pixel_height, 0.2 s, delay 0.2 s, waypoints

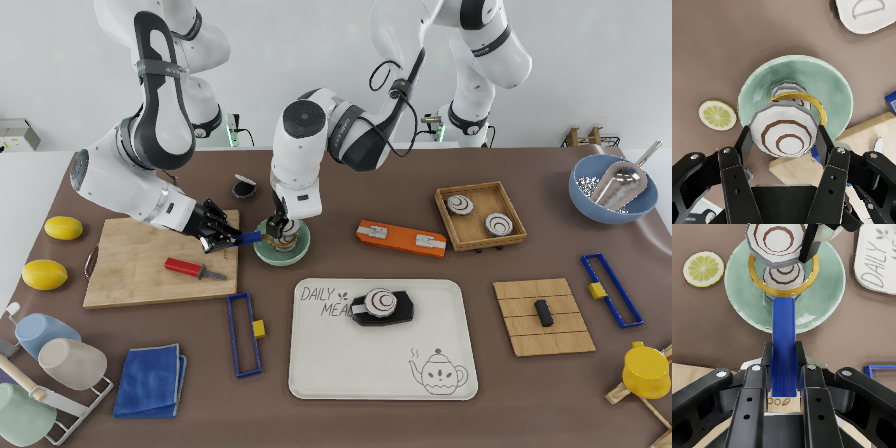R -218 800 536, 60 79 14, 23 0 -97, 20. L -110 788 566, -19 98 10, -46 1 -89, 63. Camera 891, 1 81 58, 100 -1 0

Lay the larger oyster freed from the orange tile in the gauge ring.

R236238091500499500480 L281228090499499500459
